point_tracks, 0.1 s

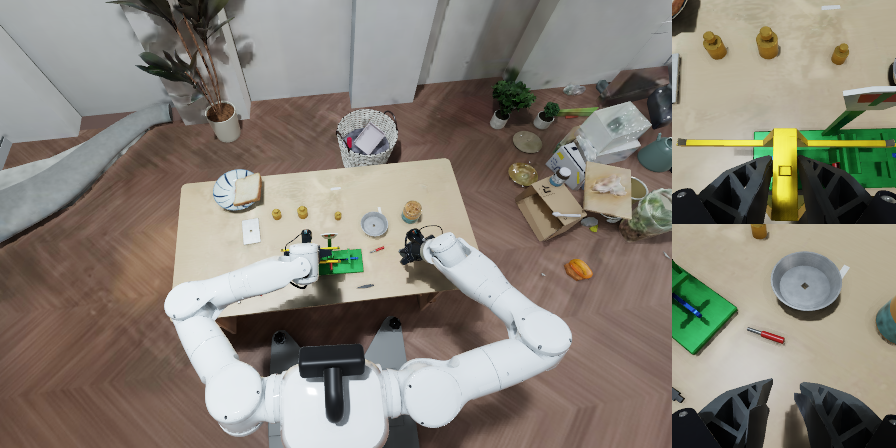R 246 91 1240, -34 1 94, 77 -57 28, 21. L -91 89 1181, -2 -7 100, 100 -4 2, 16. Camera 1289, 0 -44 -90
0: (424.0, 251.8, 1.127)
1: (400.5, 253.0, 1.235)
2: (408.8, 246.2, 1.246)
10: (307.2, 255.5, 1.062)
11: (314.7, 249.8, 1.182)
12: (304.1, 250.3, 1.181)

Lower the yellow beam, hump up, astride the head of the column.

0: (424.0, 251.7, 1.127)
1: (400.4, 253.1, 1.234)
2: (409.0, 246.1, 1.246)
10: (315.3, 255.0, 1.060)
11: (319.5, 249.0, 1.180)
12: (313.6, 249.3, 1.179)
